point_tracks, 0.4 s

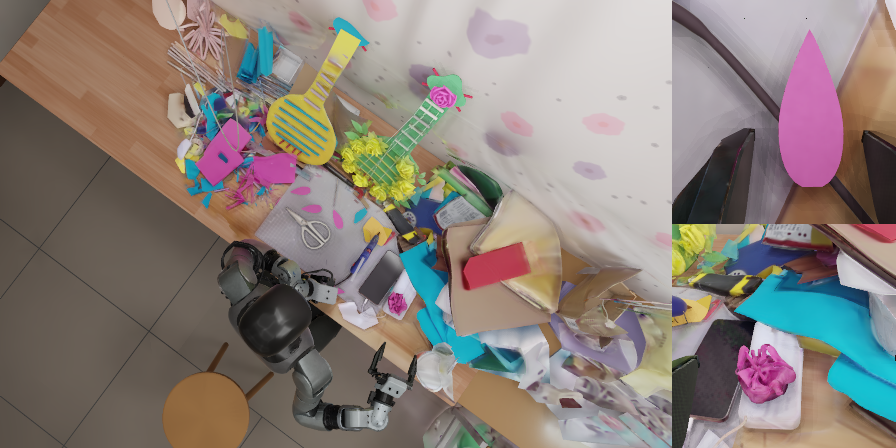R 167 340 1165, 38 -86 33, 91 41 3, 82. L -22 201 1352, 58 15 80, -21 98 -3, 43. Camera 1373, 0 -8 -100
0: (383.4, 397.7, 1.126)
1: (381.7, 344.8, 1.164)
2: (416.6, 360.5, 1.167)
10: (304.0, 288.3, 1.256)
11: (326.7, 299.8, 1.351)
12: (331.2, 279.5, 1.353)

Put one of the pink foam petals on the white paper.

0: (383.3, 397.7, 1.126)
1: (381.6, 344.8, 1.164)
2: (416.5, 360.4, 1.167)
10: (303.8, 288.4, 1.257)
11: (326.8, 298.2, 1.352)
12: (330.6, 281.3, 1.354)
